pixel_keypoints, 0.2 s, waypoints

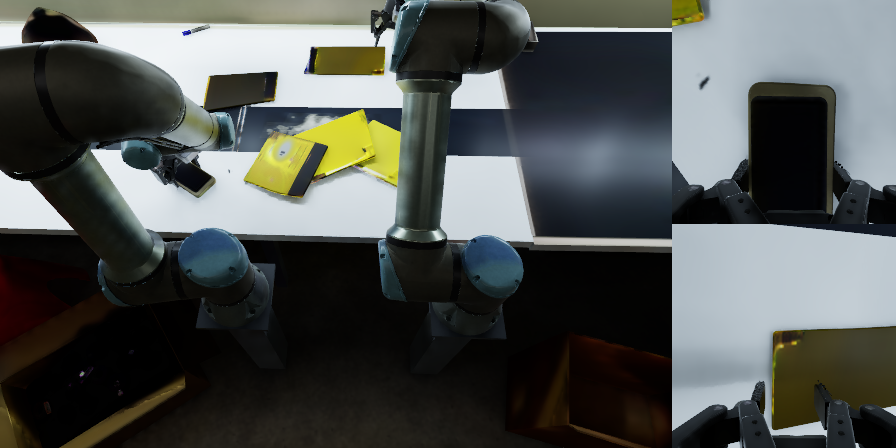R 149 -546 1330, -21 46 86, -98 -16 -15, 48. L -405 -132 1182, 1 48 87, -58 72 -39, 74. Camera 970, -2 -49 -87

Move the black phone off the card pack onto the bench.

R562180500558236500539230501 L336386502344439508359417496
